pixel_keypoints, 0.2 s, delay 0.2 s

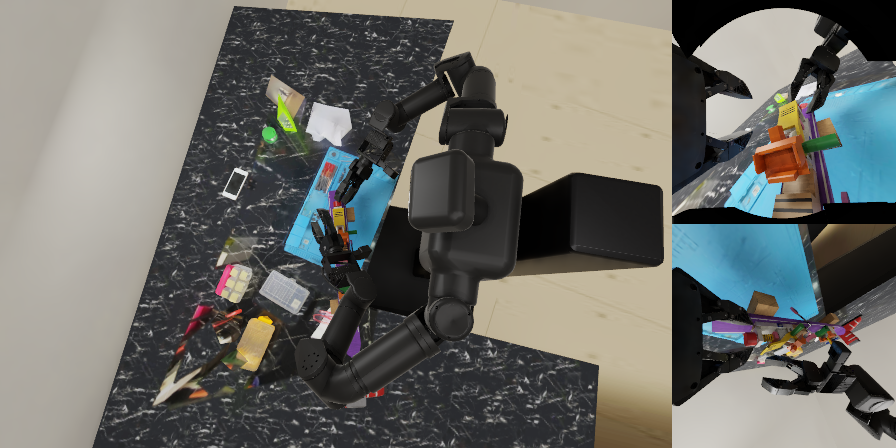R 17 -89 1205, -54 82 20, -50 -12 -85, 45. L -64 -25 1139, -38 -73 57, -31 68 67, 65. Camera 1259, 0 -19 -98

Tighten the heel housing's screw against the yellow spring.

R521426502508470505497465497 L494529500478503503485475497
